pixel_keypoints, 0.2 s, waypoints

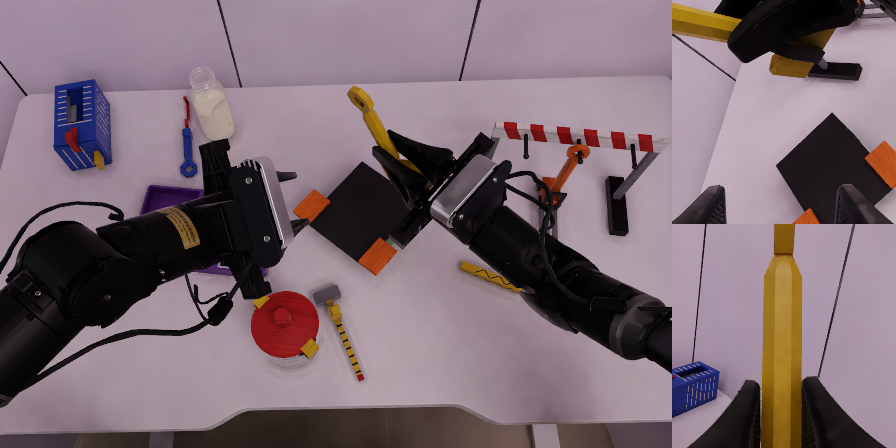R 57 -79 616, -74 -63 24, 67 -72 16, 14. L -47 -22 577, 61 -27 74, 26 96 13, 40. Camera 850, -3 -44 -90

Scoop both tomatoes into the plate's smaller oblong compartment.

R645492491549391486562370482 L362493496475494481450404499
